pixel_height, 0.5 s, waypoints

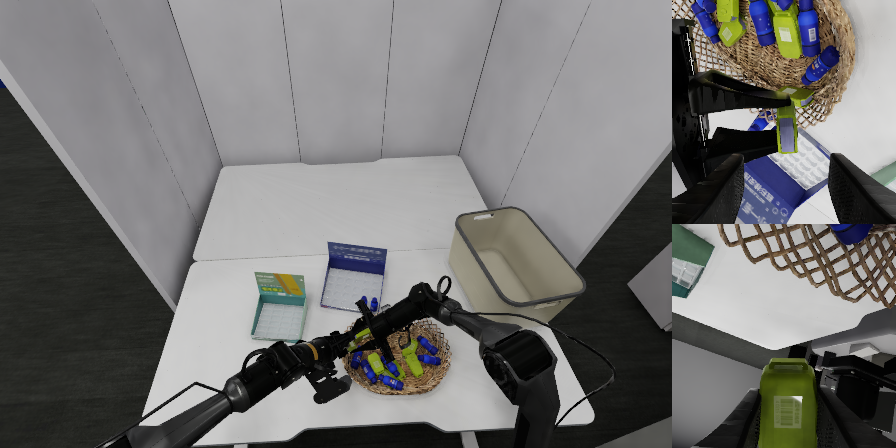R 18 833 378, -79 58 -21, 43 28 -86, 31. L -22 773 339, 41 78 47, -81 55 -21, 49. Camera 994, -2 72 69, 100 3 0

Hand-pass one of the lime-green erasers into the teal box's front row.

R351343165500500502469 L335349218500500501499
